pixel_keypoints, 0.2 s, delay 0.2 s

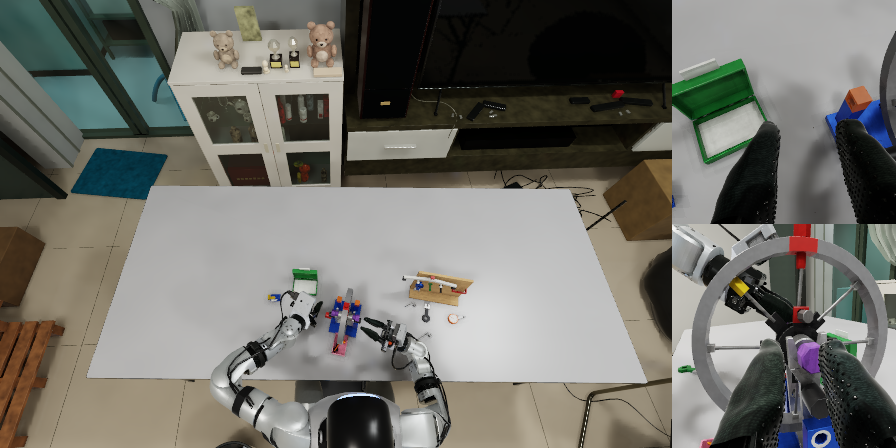R 90 302 1019, -88 -48 -4, 39 -77 51, 19. L -66 239 1061, 41 -38 83, 87 43 -24, 29. Camera 1169, 0 -49 -87

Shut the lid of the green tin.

R564677500527657502531643498 L461632538481596538462588533
